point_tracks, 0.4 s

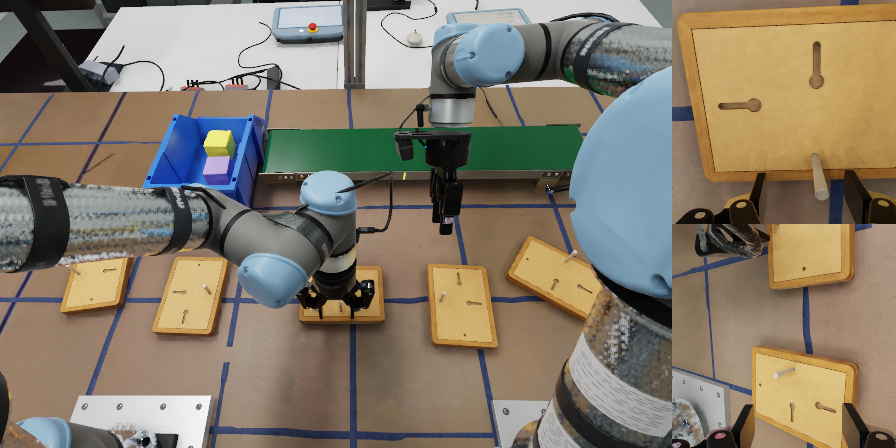R 198 1 710, 2 94 34, 4 -34 94, 61. L 2 172 734, 4 68 74, 100 -1 -5, 57. Camera 746, -4 -56 -83
0: (446.4, 161.0, 0.669)
1: (446.4, 232.4, 0.671)
2: (436.9, 217.6, 0.748)
10: (334.1, 277.3, 0.645)
11: (356.5, 312.6, 0.732)
12: (317.2, 312.5, 0.735)

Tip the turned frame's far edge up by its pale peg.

0: (446.5, 161.0, 0.669)
1: (446.5, 232.4, 0.671)
2: (437.0, 217.6, 0.748)
10: (339.1, 266.0, 0.659)
11: (360.2, 306.4, 0.738)
12: (321.6, 306.2, 0.742)
